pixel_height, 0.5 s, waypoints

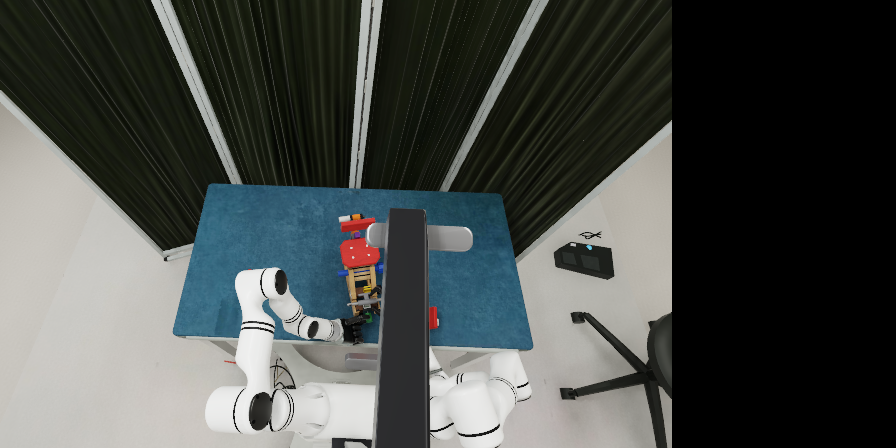R 130 1159 342, -75 62 22, -14 -48 86, 37, tips -9 73 133, -8 132 140, -15 90 84, -33 89 79, -52 94 76. L 117 1206 296, 91 2 41, 0 100 -4, 19, tips -7 71 134, -5 115 140, 5 84 86, 23 85 82, 42 91 79. Camera 1268, 1 88 48, 100 -1 0

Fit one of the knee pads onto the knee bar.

R388302144500500500507t500500500i500500500r500500500 L369318063500500500481t500500500i500499500m500500500r500500500
